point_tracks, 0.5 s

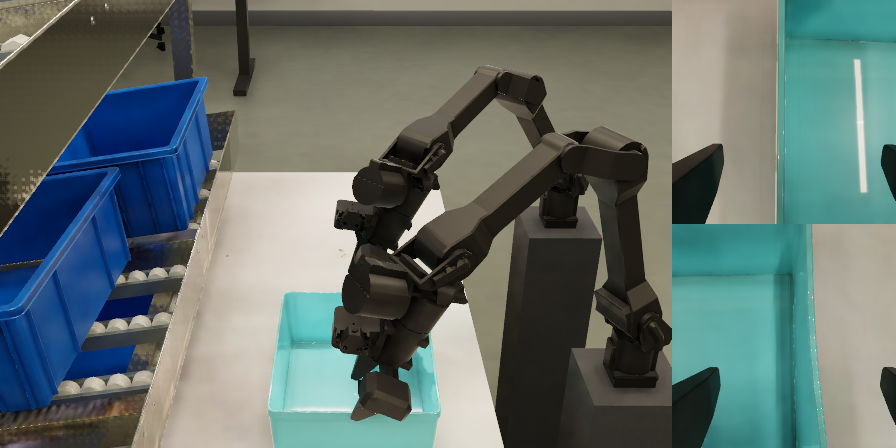R 29 88 1397, -48 80 36, 2 -40 91, 72. L 30 223 1144, -45 74 49, 2 -54 84, 71. Camera 838, 0 -89 -46
0: (391.7, 219.1, 1.353)
1: (353.9, 292.4, 1.355)
2: (354.2, 266.0, 1.439)
10: (403.3, 330.8, 1.085)
11: (358.3, 369.5, 1.182)
12: (358.7, 418.5, 1.106)

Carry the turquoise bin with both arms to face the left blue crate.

0: (391.9, 173.7, 1.319)
1: (353.2, 251.0, 1.314)
2: (353.5, 222.8, 1.411)
10: (404.2, 279.5, 1.049)
11: (357.2, 320.5, 1.152)
12: (358.3, 375.4, 1.063)
